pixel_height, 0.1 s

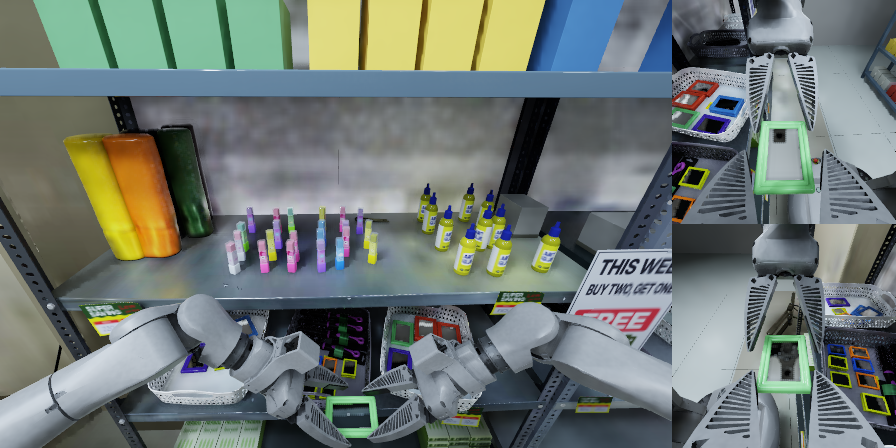R 74 571 310, -76 64 -2, -3 0 100, 74. L 14 568 309, 71 71 0, 0 1 -100, 95. Base. Camera 749, 0 45 89, 100 0 0

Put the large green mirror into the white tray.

R373412178500500500489 L342414178500500500501
